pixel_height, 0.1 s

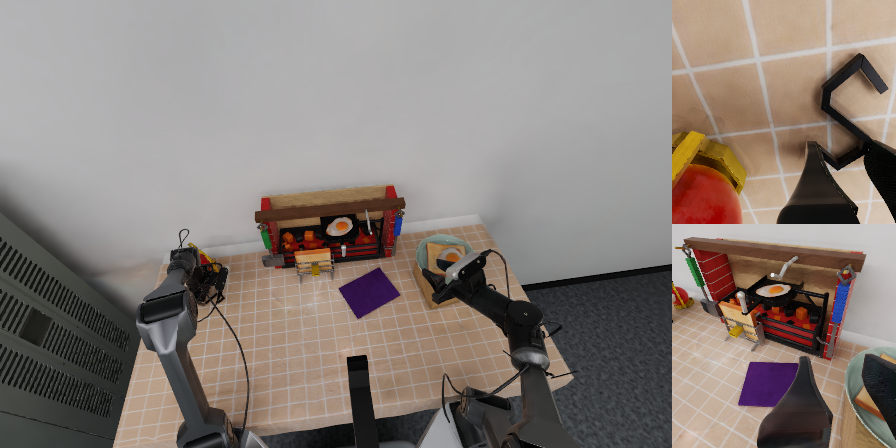R 218 674 425, -54 33 77, 82 1 57, 42. L -456 925 494, -14 99 0, -1 -1 -100, 36. Camera 939, -2 76 65, 100 3 0

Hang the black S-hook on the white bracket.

R435269265500500500500 L201294034500500500494
